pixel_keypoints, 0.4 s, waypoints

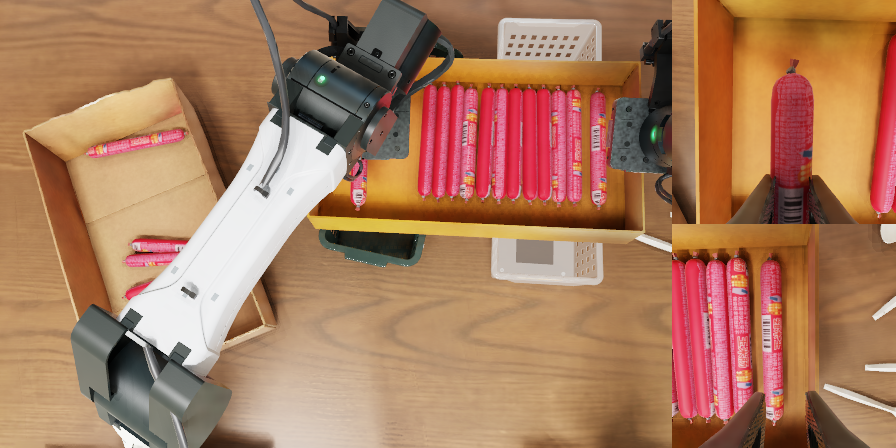R 316 -91 687, 10 -13 99, 99 7 -9, 21. L 27 -106 731, 7 -10 99, 100 3 -7, 16. Camera 875, -9 -21 -97

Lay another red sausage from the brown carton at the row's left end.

R846369500781369500817372500 L533348475554354478527352479
